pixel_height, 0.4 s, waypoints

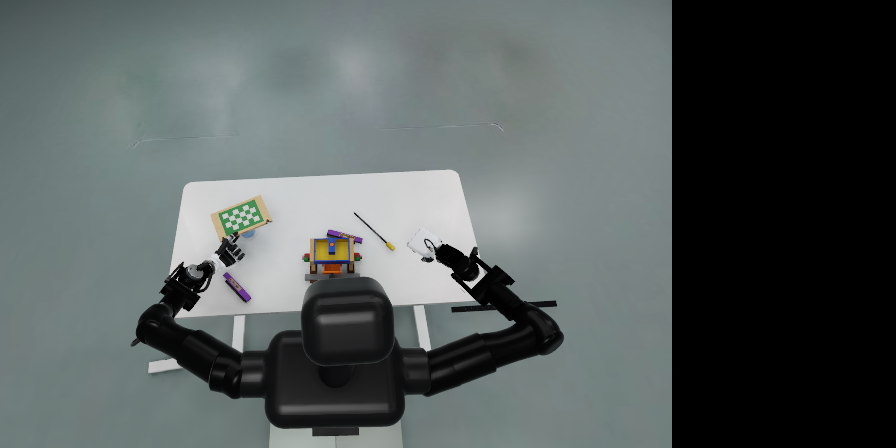R 276 1141 481, -14 98 -10, -59 0 81, 29, tips -45 122 184, -47 172 203, -49 123 148, -68 130 138, -88 137 128. L -365 1195 585, 34 -18 92, -11 97 23, 36, tips 36 107 189, 39 180 200, 43 125 148, 65 130 140, 85 134 133. Camera 1309, 0 88 47, 100 0 0

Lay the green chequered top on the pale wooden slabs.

R419256169500500500507t500500500i500499500 L238232118500500500497t500500500i500500500
